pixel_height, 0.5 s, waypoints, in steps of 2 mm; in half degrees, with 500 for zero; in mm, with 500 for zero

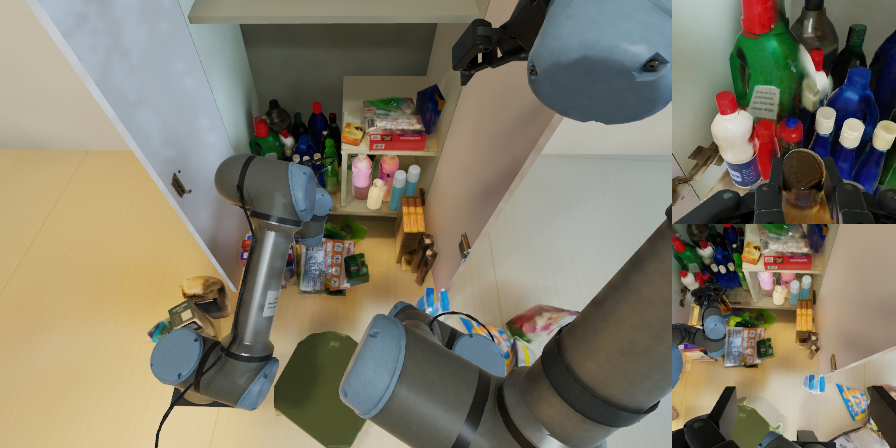R 205 305 414, -1 88 47, 100 1 0, 88. L -170 1048 881, -34 49 80, 92 -1 40, 28. Camera 1474, -2 85 53, 100 2 0

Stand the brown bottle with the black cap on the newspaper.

L307161207500500500472
